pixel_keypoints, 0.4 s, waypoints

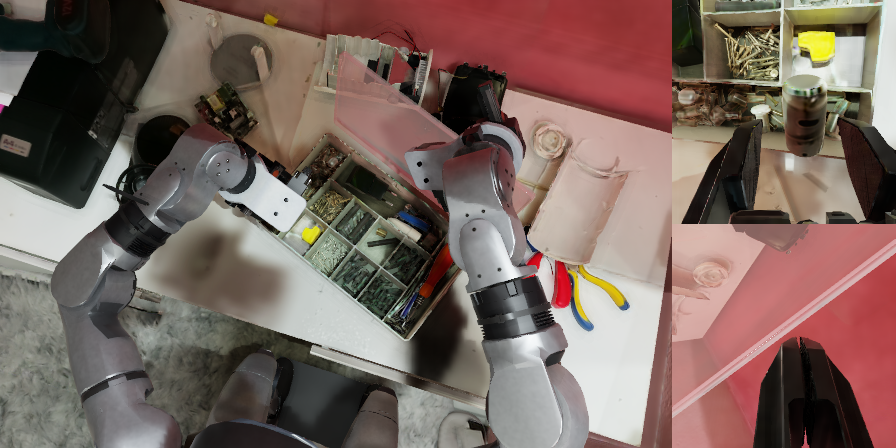R 186 -116 594, 35 -50 79, -42 -84 -34, 0. L -74 -28 723, 38 26 89, -58 81 2, 42. Camera 760, 0 -25 -97

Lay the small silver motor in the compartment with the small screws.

L408434530441500525461454527
